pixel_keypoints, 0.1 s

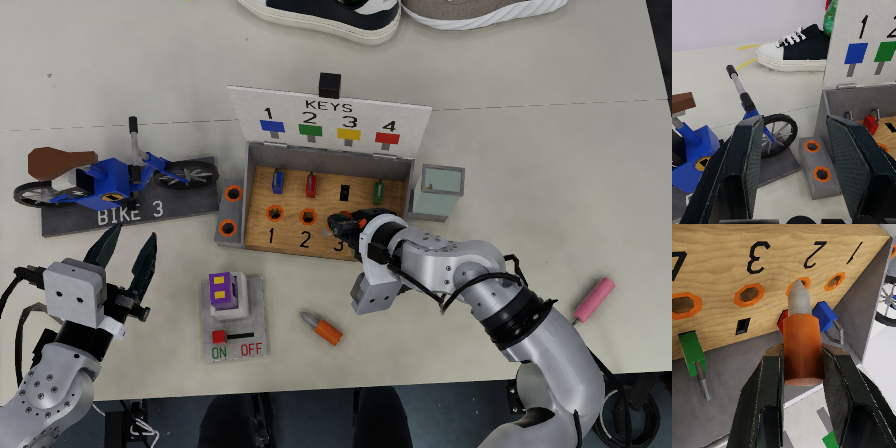R 6 -4 763, -51 -25 82, -86 10 -50, 20. L -217 15 649, 27 -86 44, 96 26 -8, 35. Camera 835, 0 -27 -96

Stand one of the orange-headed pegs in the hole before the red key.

R546517492502479489488485505 L248678500325532500273509500
